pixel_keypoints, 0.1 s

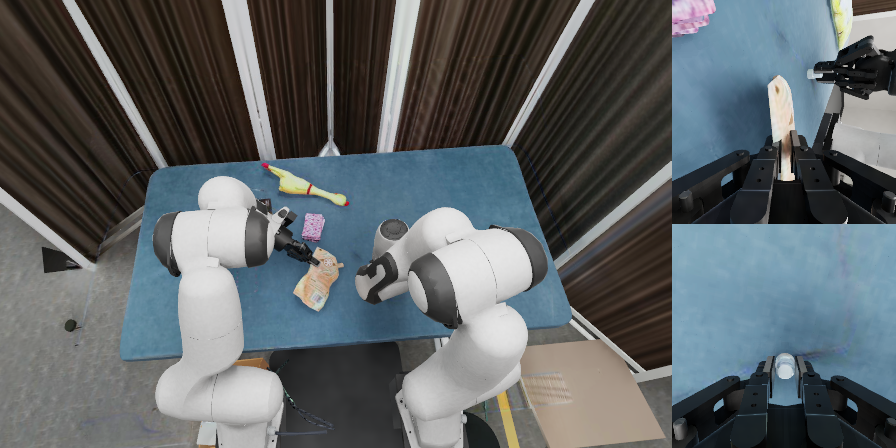R 148 175 1302, 2 49 87, 31 82 -47, 18. L -70 121 1304, 78 58 21, 41 -23 -88, 7. Camera 1262, 0 -48 -88

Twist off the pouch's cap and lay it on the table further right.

R549560501544577499547586506 L446526499479558504476559497
